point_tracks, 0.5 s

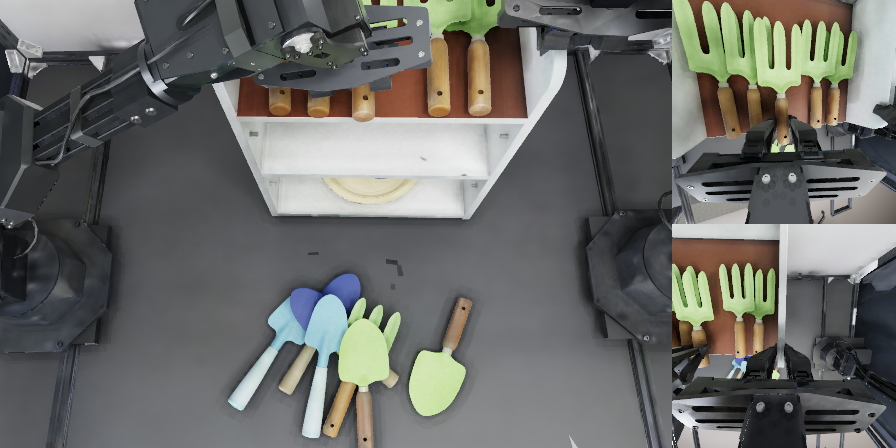R 201 -168 465, 3 -3 100, 100 2 -3, 11. L 25 -145 503, 25 -8 96, 96 -6 -26, 20. Camera 791, -2 -31 -95
0: (628.2, -19.3, 0.345)
1: (539.2, 39.2, 0.465)
2: (573.7, 39.5, 0.464)
10: (329.5, 44.3, 0.387)
11: (381.7, 73.7, 0.498)
12: (342.4, 78.9, 0.508)

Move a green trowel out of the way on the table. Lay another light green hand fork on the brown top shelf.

0: (628.0, -19.3, 0.345)
1: (545.3, 39.3, 0.465)
2: (567.5, 39.4, 0.465)
10: (326.8, 40.7, 0.404)
11: (367.5, 69.8, 0.518)
12: (348.3, 72.4, 0.523)
